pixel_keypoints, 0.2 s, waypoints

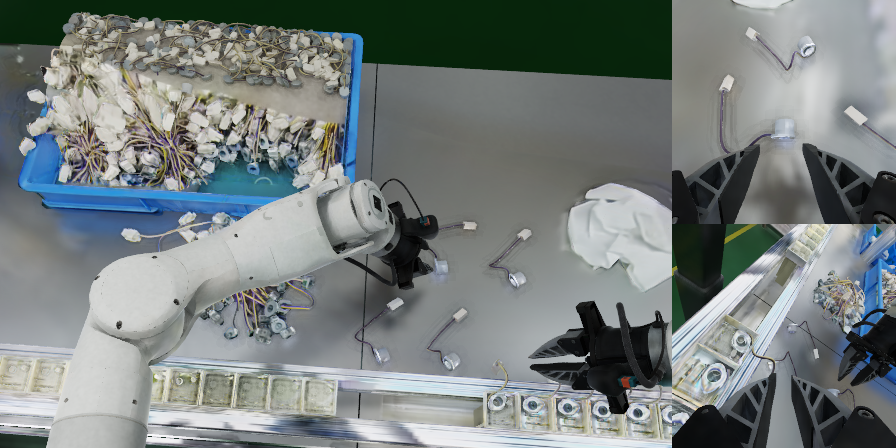R 287 188 836, -68 21 70, -33 -94 -4, 12. L 155 59 1049, 57 30 76, 8 91 -42, 37. Camera 1041, 0 -42 -91

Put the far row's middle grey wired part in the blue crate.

R792693500708715500702687500 L559526509596579507590530509
